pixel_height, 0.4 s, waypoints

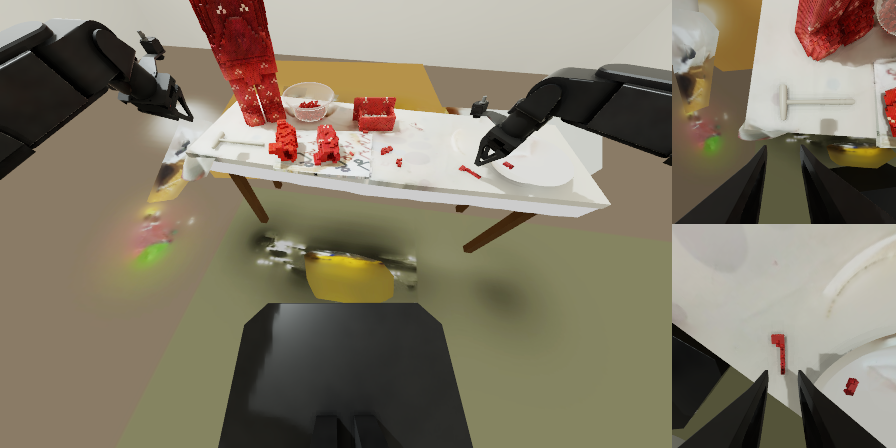R 395 345 402, -5 100 8, 78 -1 62, 31. L -385 274 470, 5 91 42, 99 0 -12, 35. Base. Camera 397, 1 87 50, 100 -1 0

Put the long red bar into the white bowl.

R481159052500499500501 L182116123500500500501 B500500500
